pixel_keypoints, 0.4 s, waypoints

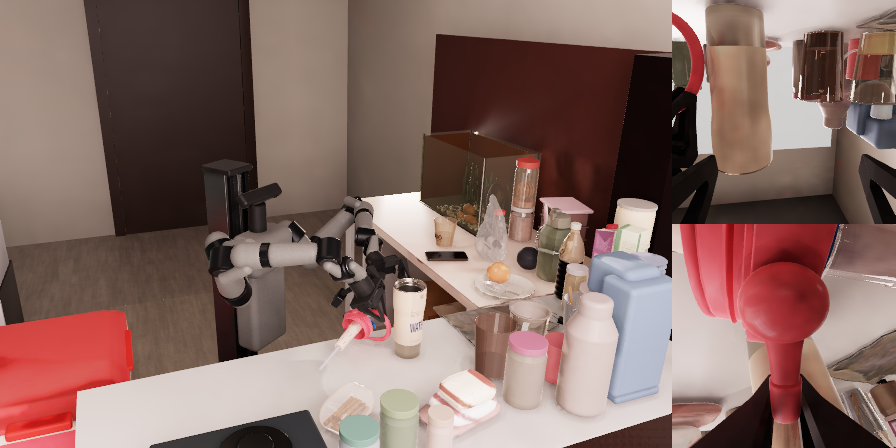R 123 248 1584, 51 80 32, 36 -54 76, 14. L 175 172 1725, 45 50 -74, 89 -15 44, 89. Base. Camera 878, 0 -94 -34

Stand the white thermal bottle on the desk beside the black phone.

R511553476536605486538597479 L540555497577583498543594495 B500500500
